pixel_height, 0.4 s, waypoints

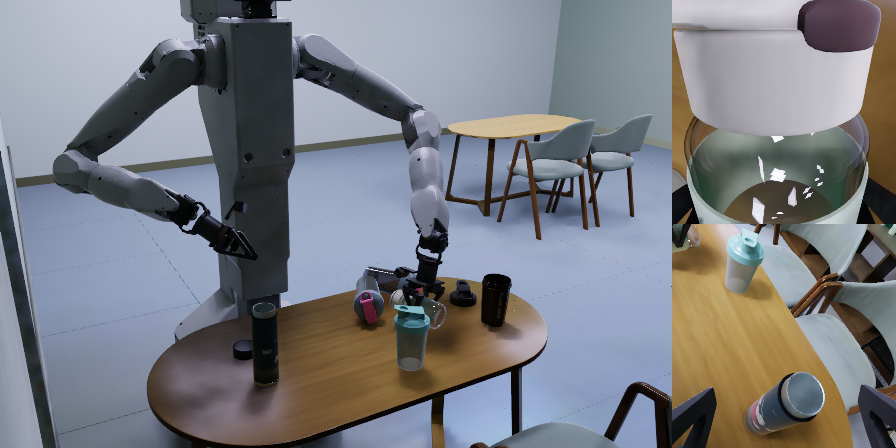R -218 614 1452, 84 48 -27, -6 -40 -91, 88. L 247 865 1635, -15 98 -15, 69 21 69, 81. Base. Head 0 64. Camera 932, 0 34 94, 100 0 0

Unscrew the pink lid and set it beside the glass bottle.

R266248330510504485502 L404275204471466517459 B500500500 E500500
